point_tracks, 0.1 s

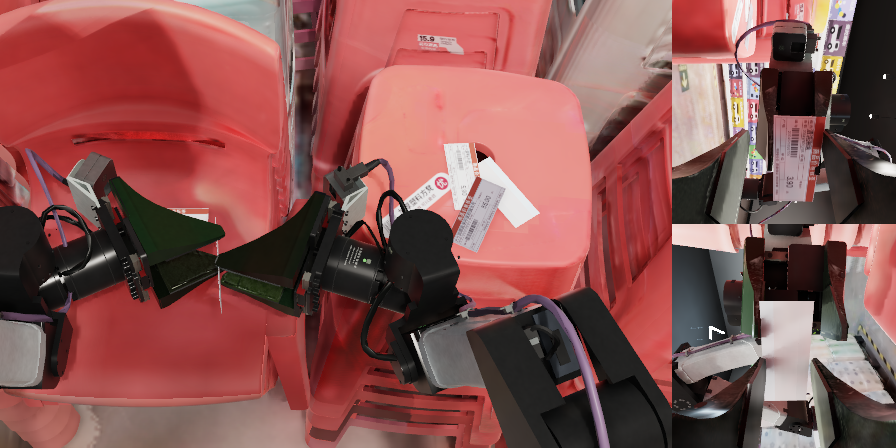R -101 42 829, -95 -28 12, -3 49 87, 36. L -127 23 851, 87 -38 31, 6 -54 -84, 58. Camera 928, 6 -47 -88
0: (349.9, 302.3, 0.814)
1: (231.9, 253.8, 0.805)
2: (236.2, 278.9, 0.854)
10: (97.5, 294.7, 0.814)
11: (208.5, 226.0, 0.818)
12: (213.3, 265.6, 0.883)

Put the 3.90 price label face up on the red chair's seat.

0: (350.3, 302.1, 0.815)
1: (232.7, 255.1, 0.808)
2: (236.4, 277.2, 0.851)
10: (96.3, 290.2, 0.809)
11: (208.4, 224.5, 0.816)
12: (212.5, 257.0, 0.873)
